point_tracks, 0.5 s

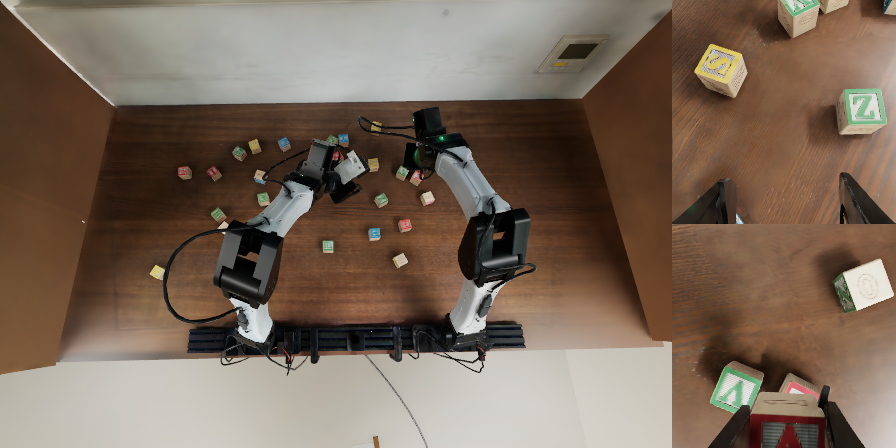R 241 -182 929, 7 -9 99, 99 12 -6, 29. L 50 -117 916, 61 -10 79, 49 83 -27, 46. Camera 933, 0 -30 -95
0: (428.0, 155.8, 0.809)
1: (410.8, 160.0, 0.930)
2: (427.9, 161.8, 0.927)
10: (326.9, 183.2, 0.822)
11: (359.4, 192.3, 0.907)
12: (347.7, 174.1, 0.925)

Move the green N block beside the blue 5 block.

0: (418.6, 184.7, 0.798)
1: (405.1, 185.2, 0.918)
2: (412.1, 185.3, 0.917)
10: (318.3, 159.9, 0.834)
11: (346.7, 166.8, 0.932)
12: (331.0, 152.6, 0.946)
